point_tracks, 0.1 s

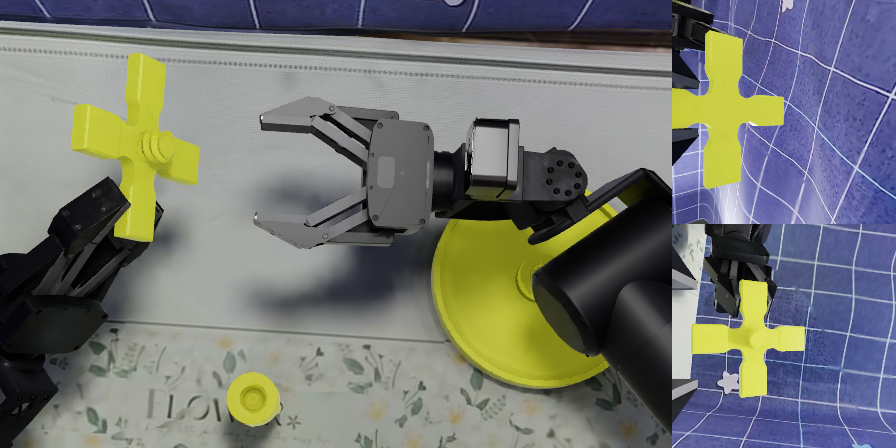R -52 -40 690, -100 -6 -7, 5 -99 12, 67. L -149 -11 649, 67 -71 -22, -43 -13 -89, 30. Camera 840, 0 -25 -97
0: (425.5, 181.1, 0.698)
1: (263.1, 228.3, 0.684)
2: (270.3, 114.0, 0.695)
10: (21.8, 325.4, 0.675)
11: (100.4, 202.9, 0.627)
12: (145.5, 213.5, 0.671)

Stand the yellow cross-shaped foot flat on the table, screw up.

0: (416.2, 178.8, 0.698)
1: (253.5, 224.9, 0.684)
2: (260.7, 112.7, 0.695)
10: (21.0, 324.7, 0.674)
11: (113.8, 205.6, 0.639)
12: (132.0, 209.8, 0.657)
